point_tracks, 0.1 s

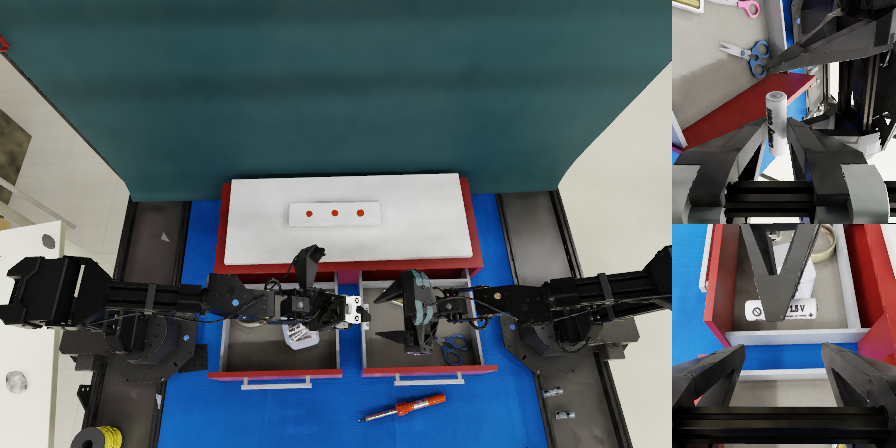R 86 185 800, -82 24 52, 0 -91 42, 57. L 54 182 789, 84 19 50, 53 -26 -80, 12. Camera 1012, 0 -41 -91
0: (436.5, 309.3, 0.737)
1: (380.1, 336.7, 0.784)
2: (378.5, 297.9, 0.816)
10: (309.8, 311.4, 0.729)
11: (368.3, 315.9, 0.776)
12: (358.6, 317.1, 0.802)

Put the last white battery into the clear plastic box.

0: (446.4, 307.1, 0.750)
1: (390.5, 331.8, 0.803)
2: (390.1, 294.2, 0.833)
10: (299.4, 311.9, 0.729)
11: (354.7, 318.7, 0.787)
12: (346.1, 317.1, 0.809)
